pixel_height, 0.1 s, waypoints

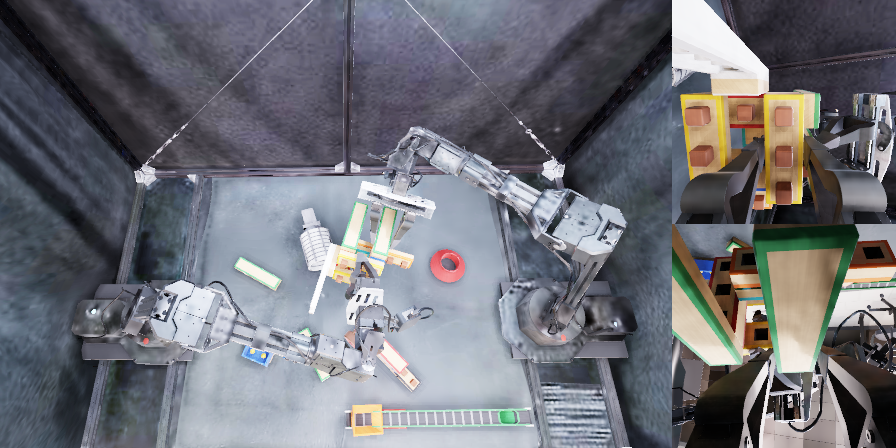R 83 799 308, -26 69 -67, 96 9 -28, 31. L 35 824 269, 2 25 97, 16 -96 25, 31. Camera 1056, -2 92 40, 100 2 0

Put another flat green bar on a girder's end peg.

R382245244501500500469 L360262232501500500469
